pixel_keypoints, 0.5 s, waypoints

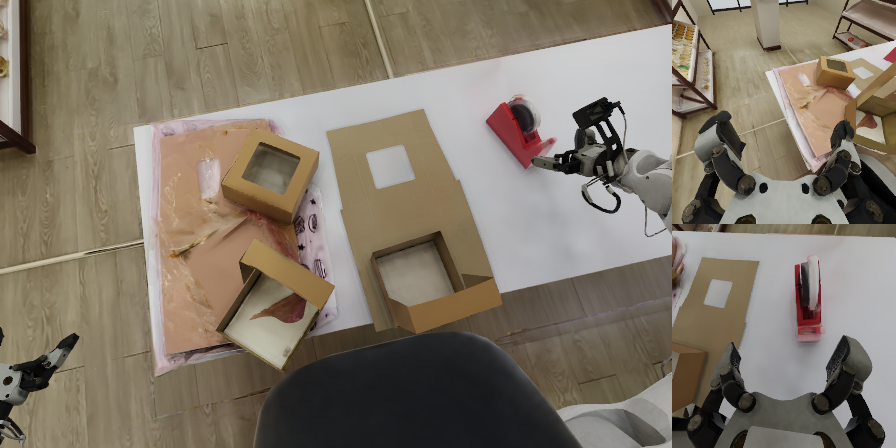R 459 -160 952, -49 -38 78, 85 -42 32, 120. L -463 155 690, 17 -82 55, 99 16 -6, 120. Camera 999, 0 -30 -95

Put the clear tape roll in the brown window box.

R761367508686369526738324499
